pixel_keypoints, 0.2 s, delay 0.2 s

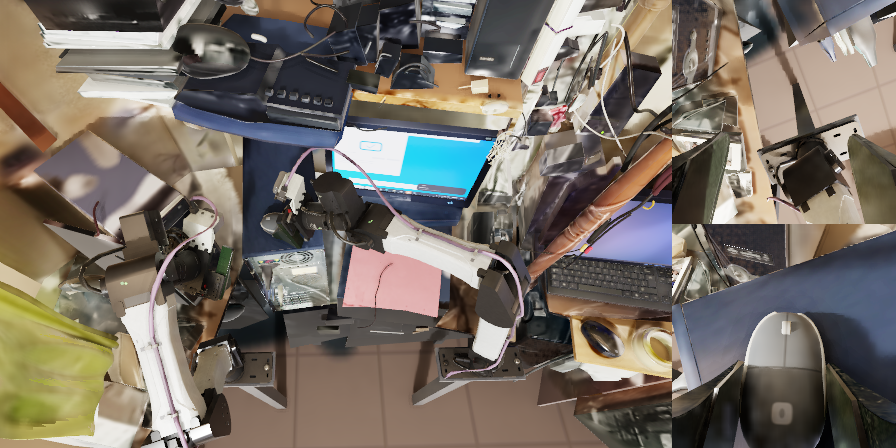R -125 -1 850, -90 -4 44, 28 -83 49, 55. L -262 105 773, 21 -5 98, 93 31 -19, 83. Camera 1002, -1 -51 -86

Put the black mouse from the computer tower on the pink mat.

R497498473446502482450483458 L337594500397589499352562500
